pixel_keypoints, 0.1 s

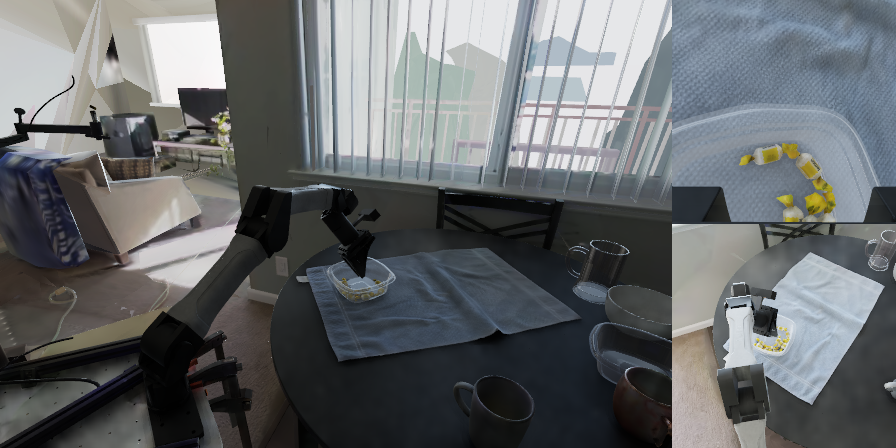R 67 140 990, 62 75 21, 28 4 -96, 25. Camera 587, 0 -92 -40

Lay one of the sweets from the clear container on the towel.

R501529502525573501529576510
